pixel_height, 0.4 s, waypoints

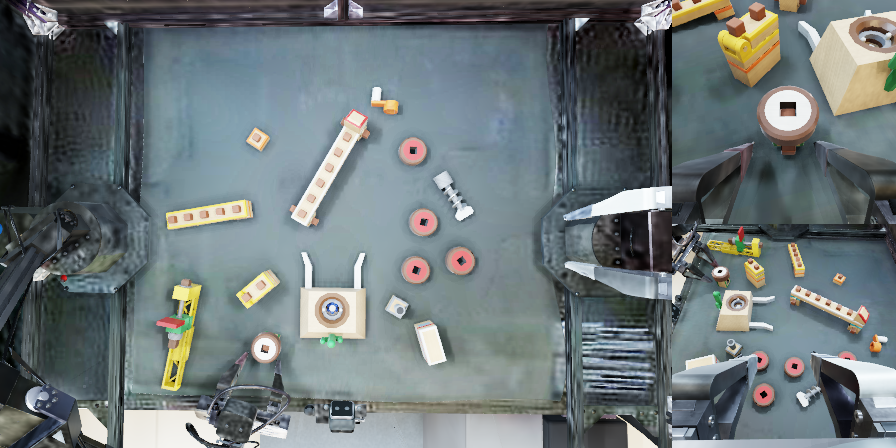R 256 388 -2, -77 64 2, -1 -3 100, 43. L -149 664 -222, 16 65 74, 97 3 -23, 51. Camera 700, -2 100 4, 100 2 0

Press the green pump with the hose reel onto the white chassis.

R584244308497501501501 L262361039500500497501
